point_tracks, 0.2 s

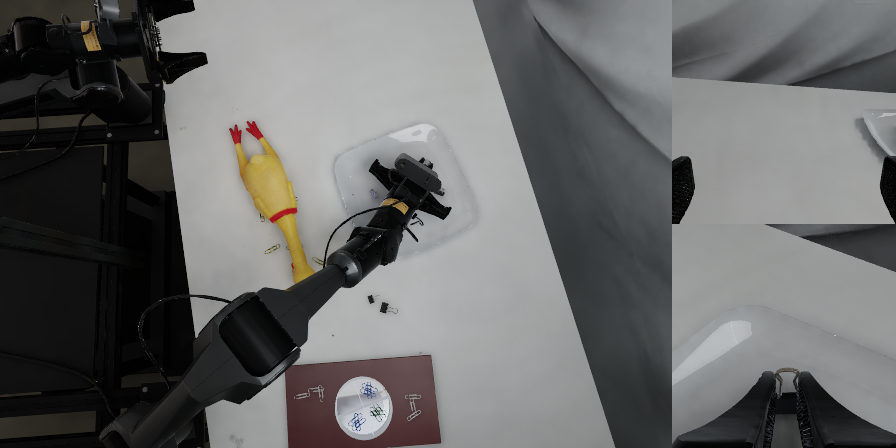R 169 -109 753, 49 -65 58, 83 56 -8, 12. L -233 -312 633, 95 -22 23, 27 94 -23, 100. Camera 757, 0 -19 -98
0: (399.0, 206.1, 0.683)
1: (416.9, 162.9, 0.754)
2: (430.8, 172.0, 0.752)
10: (112.4, 39.4, 0.606)
11: (199.2, 62.4, 0.619)
12: (185.7, 1.7, 0.647)

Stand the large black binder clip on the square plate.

0: (398.8, 206.7, 0.683)
1: (414.6, 161.7, 0.754)
2: (433.5, 174.3, 0.751)
10: (112.4, 39.3, 0.606)
11: (199.2, 62.3, 0.619)
12: (185.7, 1.7, 0.647)
